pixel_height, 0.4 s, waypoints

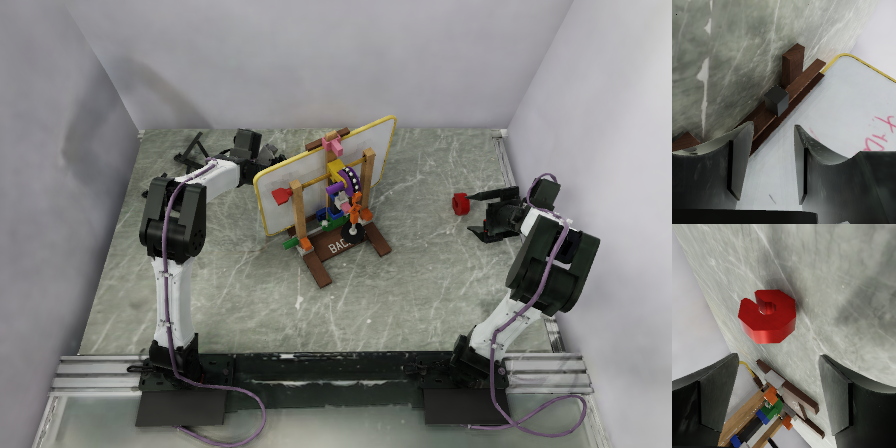R 374 898 575, -21 72 66, 14 69 -71, 78. L -74 888 628, 75 61 25, 53 -79 33, 39. Camera 963, 1 86 51, 100 -1 0

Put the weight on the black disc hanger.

R471210062502499504501 L304193075500500500501
